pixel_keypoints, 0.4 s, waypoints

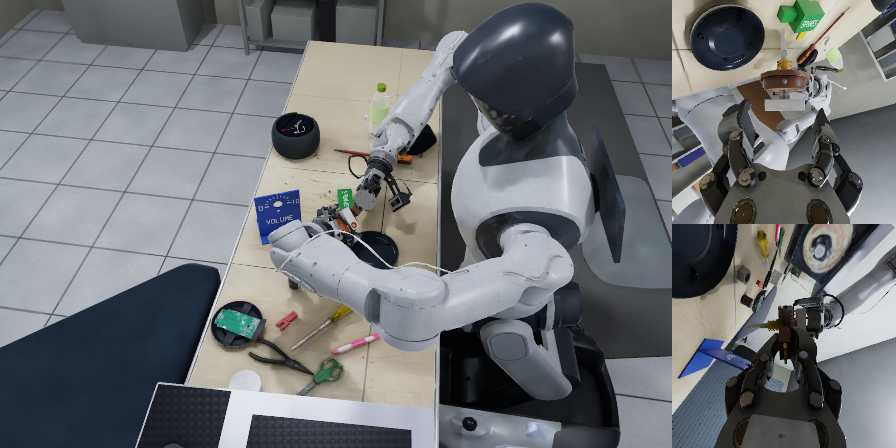R 64 -44 1316, -39 81 -45, 39 -30 -87, 15. L 20 -5 1235, 43 -22 87, -50 -87 3, 80. Camera 1122, 1 -65 -76

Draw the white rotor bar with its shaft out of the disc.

R539425500522478495526473505 L490511514502471513520519513
